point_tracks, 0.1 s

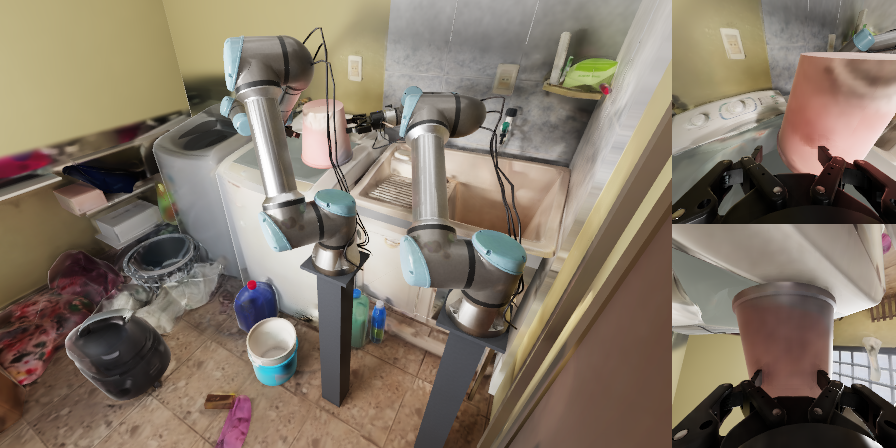R 36 -415 1351, -98 18 3, 9 63 -77, 88. L -178 -402 1394, 76 15 63, 47 54 -70, 87. Camera 1442, 0 -83 -56
0: (372.4, 121.3, 1.347)
1: (343.2, 121.8, 1.392)
2: (346.0, 131.6, 1.309)
10: (271.2, 123.1, 1.319)
11: (300.3, 136.8, 1.357)
12: (291.1, 128.4, 1.432)

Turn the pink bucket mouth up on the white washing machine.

0: (371.5, 121.4, 1.346)
1: (342.3, 121.9, 1.391)
2: (345.1, 131.7, 1.308)
10: (272.1, 122.8, 1.319)
11: (301.1, 136.6, 1.357)
12: (291.8, 128.2, 1.432)
